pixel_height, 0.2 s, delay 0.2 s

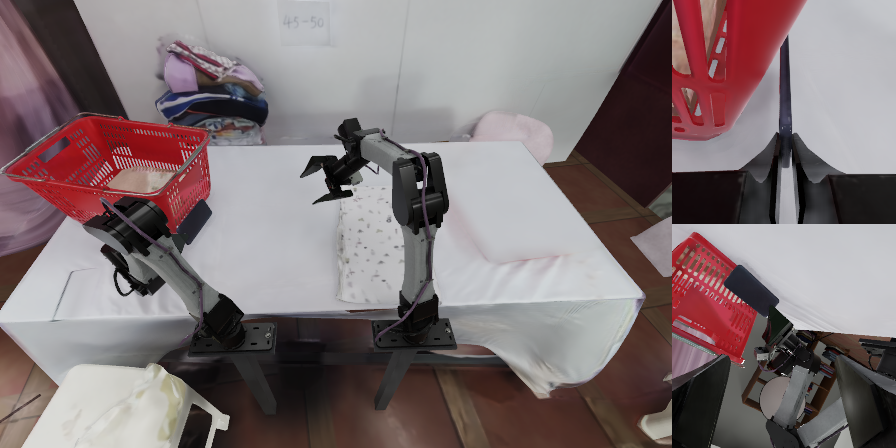R -62 619 713, -65 75 12, 42 48 -77, 86. L -456 743 626, 22 7 97, 94 -29 -19, 8. Camera 799, 1 74 68, 100 -2 0

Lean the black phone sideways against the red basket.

R311188180500500500501 L181236052499499497492
